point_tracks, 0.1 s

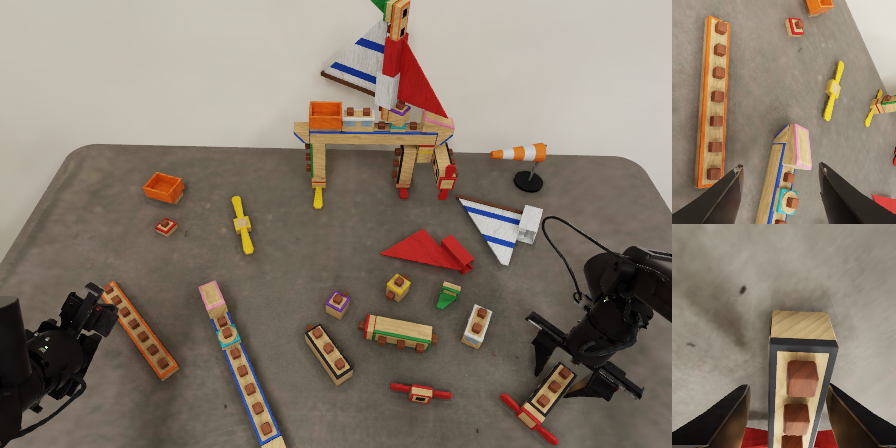R 340 246 693, -22 76 62, 70 56 -44, 44. L -305 132 584, 5 -15 99, 54 -82 -16, 45. Camera 716, 1 -65 -76
0: (598.6, 335.9, 0.619)
1: (535.4, 367.7, 0.707)
2: (573.2, 397.3, 0.679)
10: (38.3, 368.1, 0.465)
11: (115.1, 305.1, 0.579)
12: (92.1, 344.4, 0.589)

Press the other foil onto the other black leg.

0: (611.2, 325.0, 0.599)
1: (543.5, 358.3, 0.688)
2: (583.6, 389.3, 0.659)
10: (59.3, 344.6, 0.473)
11: (130.0, 296.2, 0.591)
12: (106.1, 337.9, 0.594)
